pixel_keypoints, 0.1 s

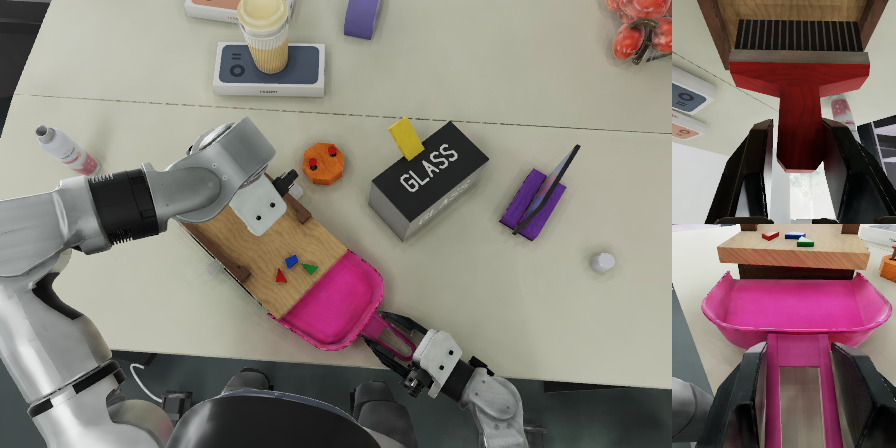R 55 140 682, -82 -48 31, 56 -77 29, 34. L -154 -66 624, -37 -3 93, -69 68 -25, 24. Camera 728, 0 -35 -94

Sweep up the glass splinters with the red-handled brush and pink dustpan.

R621733500537666507544648493 L394419526373437528385422518
